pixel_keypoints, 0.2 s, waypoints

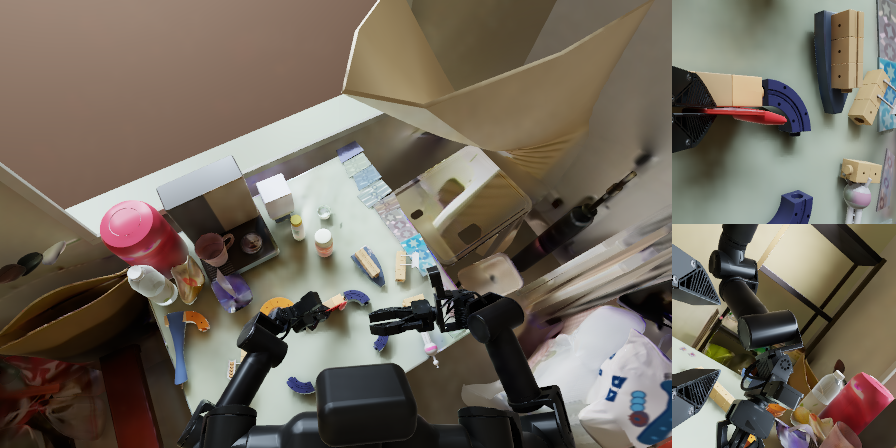R 98 268 1105, -98 19 9, 4 -25 97, 57. L -34 298 1393, 58 6 81, 46 80 -38, 4. Camera 1450, -1 -42 -91

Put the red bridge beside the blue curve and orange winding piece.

R580637500537660496535637503 L467638506491635507489629504
